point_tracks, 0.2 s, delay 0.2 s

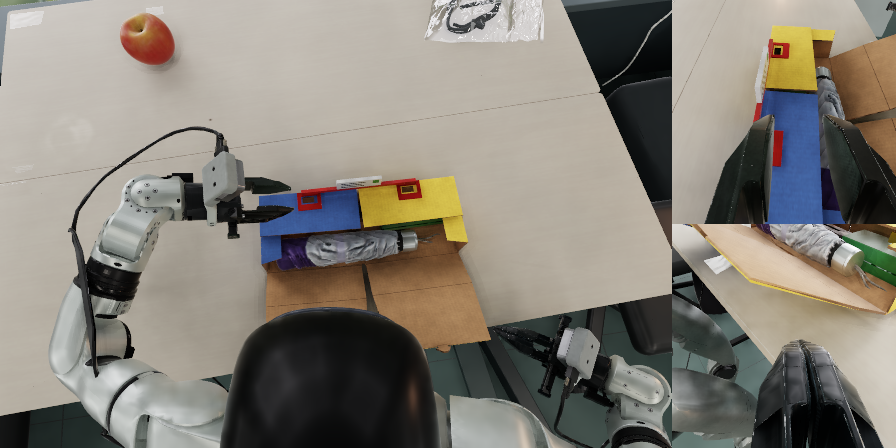R 247 160 596, -85 -32 42, 46 -84 28, 0. L -72 -35 562, 94 -5 34, 17 93 -32, 27. Camera 671, 0 -31 -95
0: (594.5, 370.5, 0.545)
1: (501.1, 338.4, 0.593)
2: (505.7, 326.0, 0.599)
10: (192.6, 201.9, 0.522)
11: (286.1, 214.8, 0.555)
12: (281.9, 183.7, 0.570)

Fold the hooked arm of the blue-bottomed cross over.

0: (594.5, 370.4, 0.545)
1: (501.1, 338.4, 0.593)
2: (505.7, 326.0, 0.599)
10: (156.8, 230.7, 0.518)
11: (253.6, 234.2, 0.536)
12: (249.5, 203.8, 0.550)
